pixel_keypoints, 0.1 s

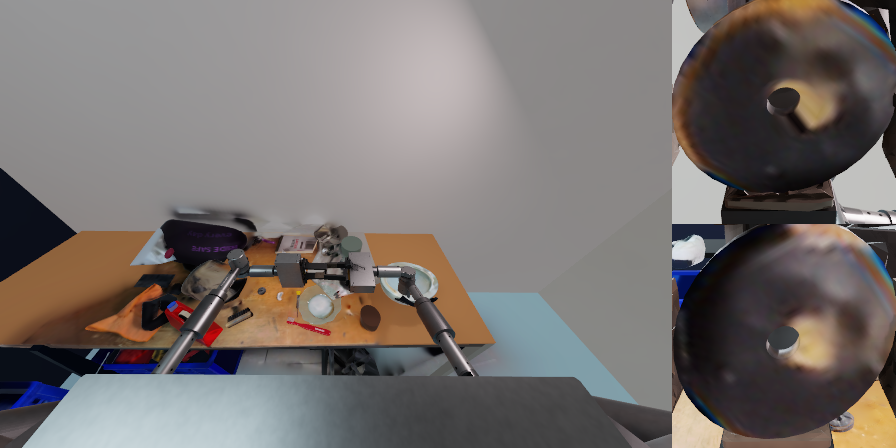R -30 173 691, -100 -1 0, 1 -63 78, 42. L -45 173 690, 100 0 0, 0 -77 -64, 45. Base. Camera 832, 1 -77 -64

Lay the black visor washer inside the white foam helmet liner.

R524570500492578508492562493 L455570500487560492488580507 B500500500
